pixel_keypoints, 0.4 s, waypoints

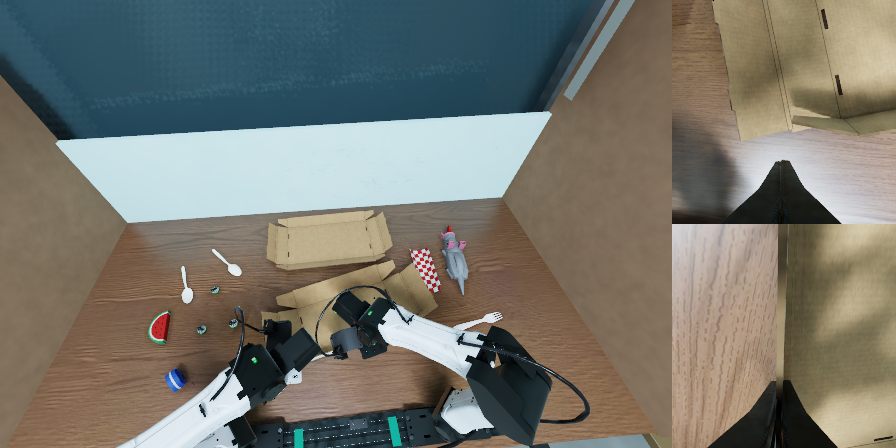R 83 324 781, 0 50 86, -31 -82 48, 2. L -135 340 685, -10 31 94, 99 -3 12, 0. Camera 872, -2 -65 -76

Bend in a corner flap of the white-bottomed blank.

R536666521535689508533682504 L449721517459717505450719506
